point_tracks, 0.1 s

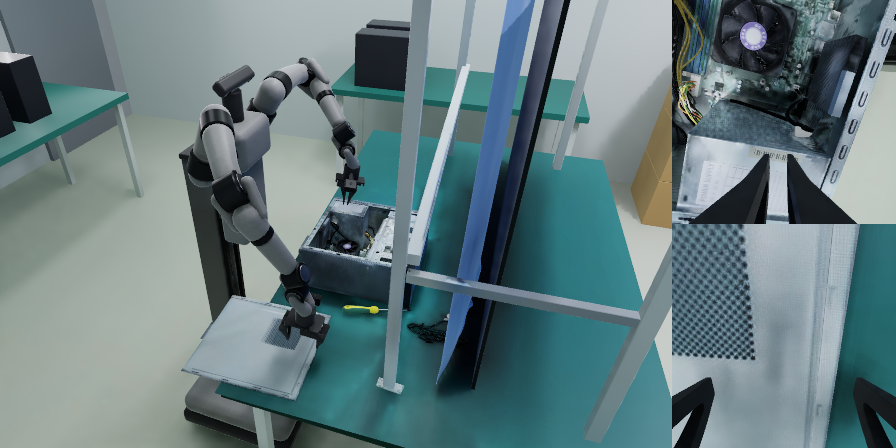R -96 343 1460, -10 80 59, 95 25 -17, 88. L 36 -81 1781, -16 90 40, -99 -16 -4, 11. Camera 1153, 0 -83 -56
0: (305.8, 312.4, 1.389)
1: (286.0, 335.5, 1.469)
2: (320.6, 346.1, 1.451)
10: (351.9, 169.7, 1.734)
11: (341.8, 200.8, 1.781)
12: (350.2, 202.2, 1.782)

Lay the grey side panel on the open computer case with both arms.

0: (302.5, 314.3, 1.384)
1: (282.7, 335.4, 1.468)
2: (316.5, 348.0, 1.446)
10: (349.5, 174.2, 1.715)
11: (337.7, 206.0, 1.752)
12: (346.9, 207.6, 1.756)
